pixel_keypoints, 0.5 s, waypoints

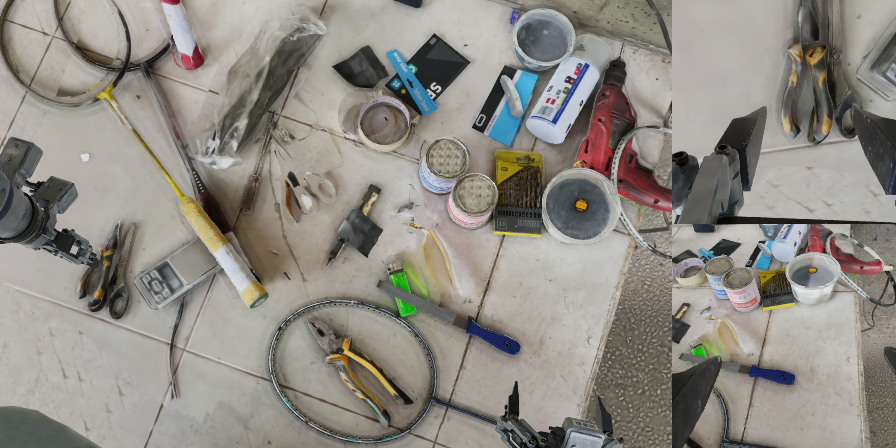R 273 205 1195, 13 -63 76, 98 19 -1, 101. L -376 50 1414, 23 33 92, 91 27 -32, 54. Camera 1452, 0 -25 -97

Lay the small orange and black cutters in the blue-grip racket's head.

L224532535282579533244559532
